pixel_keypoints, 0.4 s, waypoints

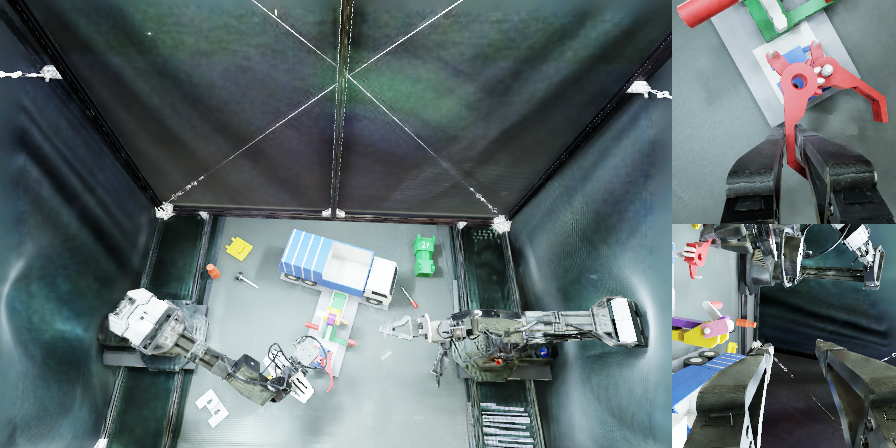R 120 260 977, -98 14 14, -18 -32 -93, 32. L -97 397 1112, 31 5 95, 74 62 -27, 7. Camera 1257, 3 -44 -90

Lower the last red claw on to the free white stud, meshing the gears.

R603656503556666516552657532 L447732502468715503463709501
